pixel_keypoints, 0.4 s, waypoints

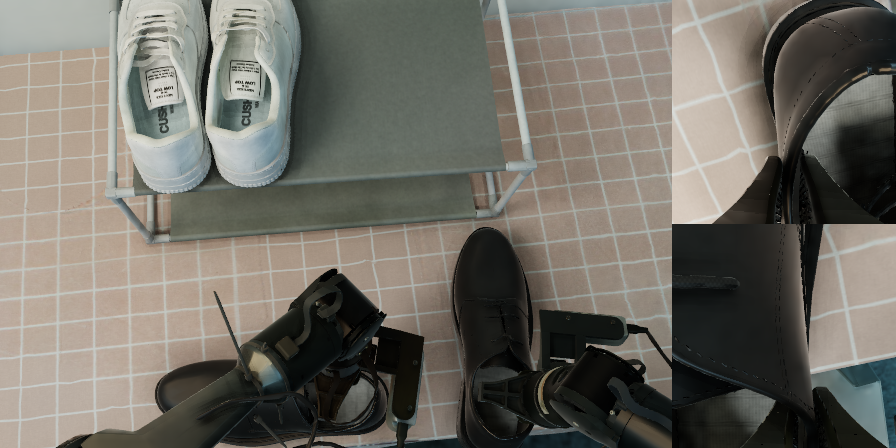R 224 201 829, 1 26 97, 99 10 -3, 6. L 2 167 846, 0 37 93, -18 91 -37, 6. Camera 956, 0 -29 -96

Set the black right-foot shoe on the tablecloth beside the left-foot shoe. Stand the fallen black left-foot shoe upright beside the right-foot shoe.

R710688518672699516688691519 L504679516504742509510683518
